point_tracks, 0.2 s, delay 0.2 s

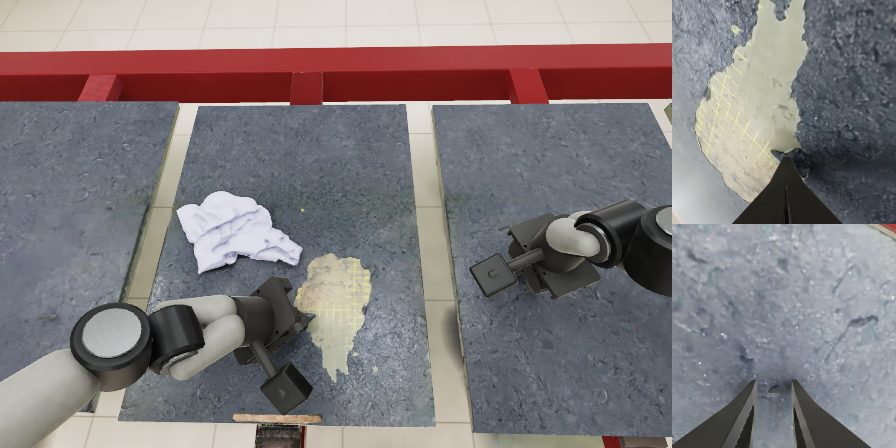R 274 80 588, 2 50 87, -36 -81 47, 22. L -49 132 569, 53 17 83, -71 63 32, 0. Camera 570, -3 -50 -87
0: (565.4, 241.1, 0.484)
1: (535.0, 292.3, 0.578)
2: (518.3, 267.1, 0.598)
10: (238.6, 321.6, 0.469)
11: (296.1, 322.8, 0.572)
12: (305.9, 314.9, 0.566)

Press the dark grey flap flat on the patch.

0: (575.9, 229.5, 0.459)
1: (542.6, 285.4, 0.553)
2: (524.5, 258.6, 0.573)
10: (238.5, 321.6, 0.469)
11: (296.1, 322.7, 0.572)
12: (305.9, 314.8, 0.566)
